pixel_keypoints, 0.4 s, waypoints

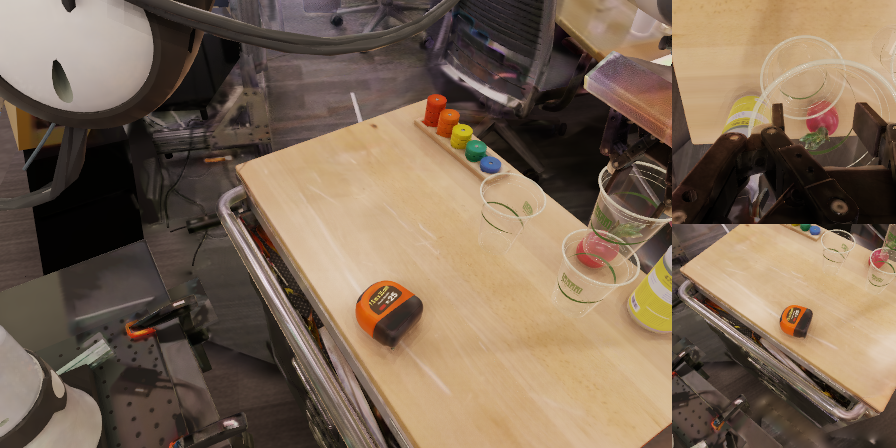R 339 -25 544, 0 68 73, -46 -65 60, 54. Camera 595, 0 -67 -74

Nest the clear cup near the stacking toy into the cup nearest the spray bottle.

R853332502828499501770434505
